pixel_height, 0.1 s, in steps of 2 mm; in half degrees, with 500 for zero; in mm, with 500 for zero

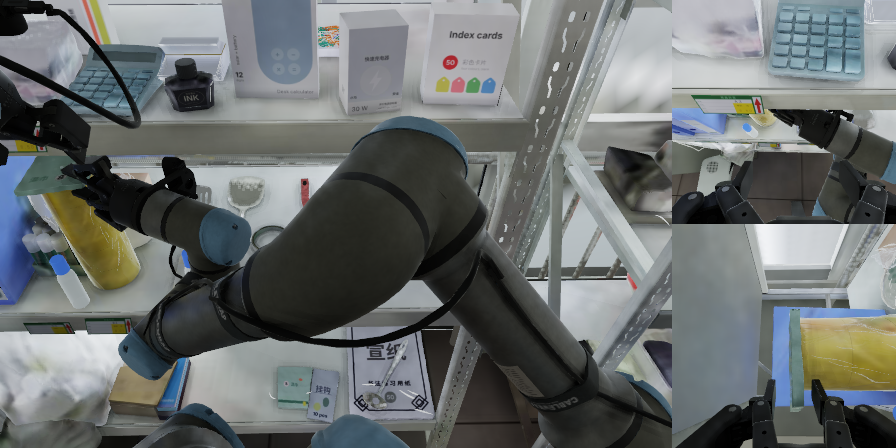R -427 472 623, -89 0 46, 0 100 0, 40. L -351 325 475, -4 87 49, 100 2 5, 87. Camera 1228, 0 67 74, 100 0 0

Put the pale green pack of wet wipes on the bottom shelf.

R076182377500500500496 L044158451500500500501
